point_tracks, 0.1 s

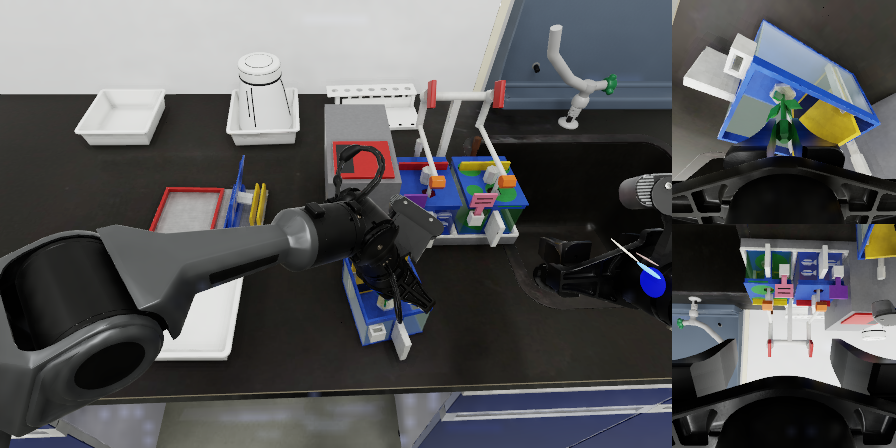R 272 25 421, -7 -27 96, -100 5 -6, 84. L 82 92 608, 26 39 88, -70 -56 45, 15. Camera 604, 3 -66 -75
0: (695.6, 297.9, 0.306)
1: (635.9, 245.0, 0.424)
2: (542.6, 249.7, 0.418)
10: (375.9, 258.8, 0.502)
11: (380.4, 276.2, 0.616)
12: (397.8, 290.6, 0.600)

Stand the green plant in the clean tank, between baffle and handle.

0: (695.5, 297.9, 0.306)
1: (635.6, 245.0, 0.424)
2: (542.7, 249.9, 0.418)
10: (373.4, 269.2, 0.517)
11: (380.9, 288.3, 0.627)
12: (390.4, 296.4, 0.618)
